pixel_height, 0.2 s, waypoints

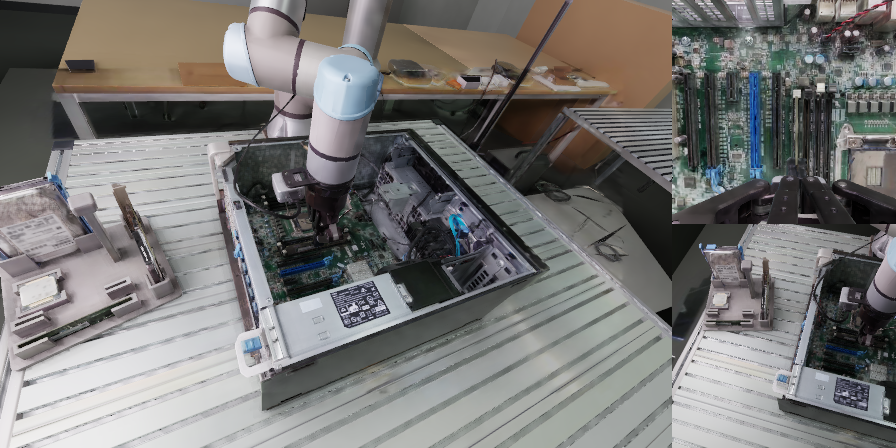R 45 445 363, 1 100 0, -39 1 92, 1. Camera 500, 13 73 67, 98 -18 0

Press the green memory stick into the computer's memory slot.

R319240055500500500515
